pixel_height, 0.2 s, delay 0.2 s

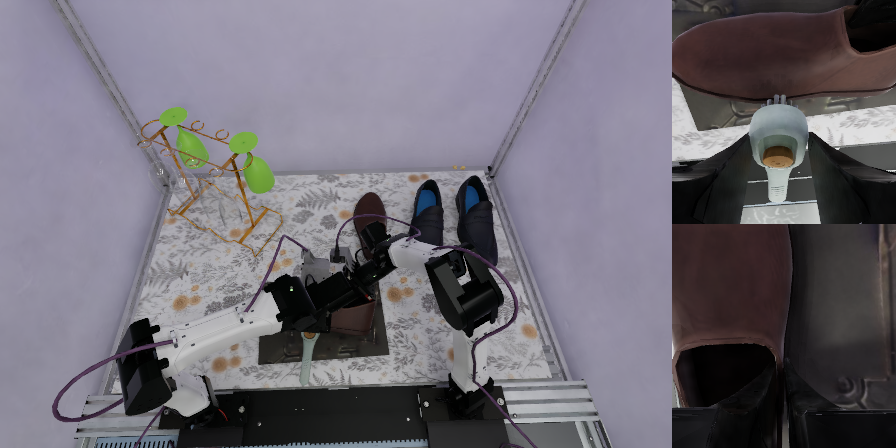R 26 931 372, -75 59 -30, 11 55 83, 5. L -61 822 289, 2 90 44, 100 2 -9, 43. Camera 973, 0 83 56, 100 0 0

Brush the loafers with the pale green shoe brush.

R347303042502501500495 L337319148513492497457
